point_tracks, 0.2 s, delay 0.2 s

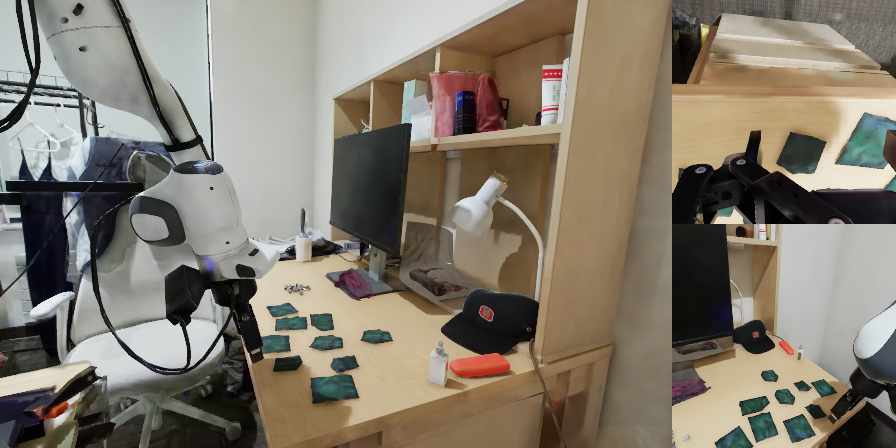R -159 229 615, 13 91 39, -46 -29 84, 88. Camera 390, 2 -99 -16
0: (235.9, 292.1, 0.569)
1: (259.2, 363.6, 0.570)
2: (245.4, 329.0, 0.661)

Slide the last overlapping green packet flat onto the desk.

done
